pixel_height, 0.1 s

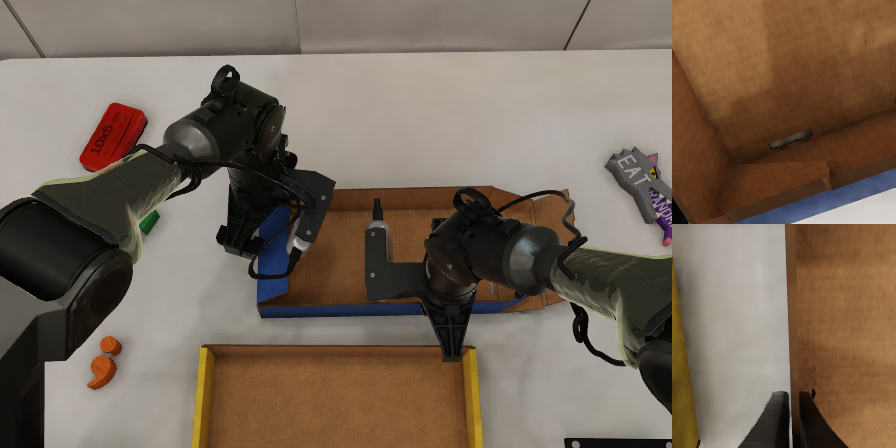R 107 812 243, 0 100 2, -1 -2 100, 3. L -112 803 355, -4 100 -6, -31 -7 -95, 93. Camera 857, -2 92 40, 100 2 0

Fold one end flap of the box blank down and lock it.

R437311035497502499497 L265218061490491489499
